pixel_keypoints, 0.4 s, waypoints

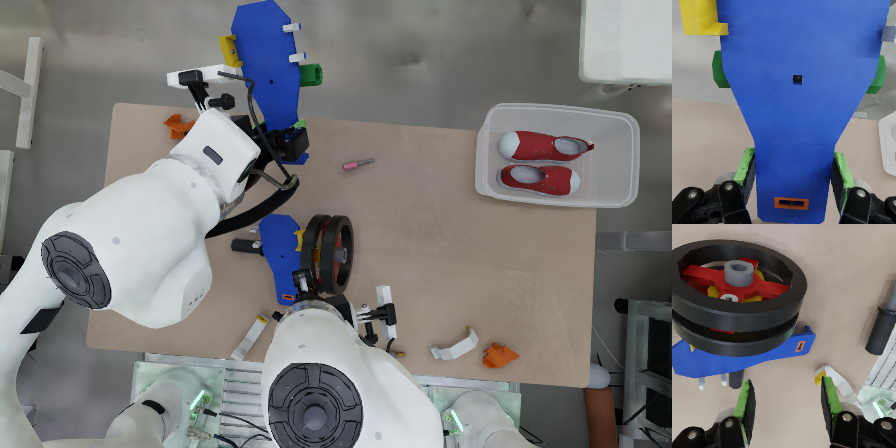R -45 135 582, -9 0 100, 21 98 2, 53. L -82 -149 524, 39 -55 74, 91 10 -40, 59. Camera 819, 0 -5 -100

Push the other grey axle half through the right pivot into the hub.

R431696714461651673464702652 L401403501458357517438357485
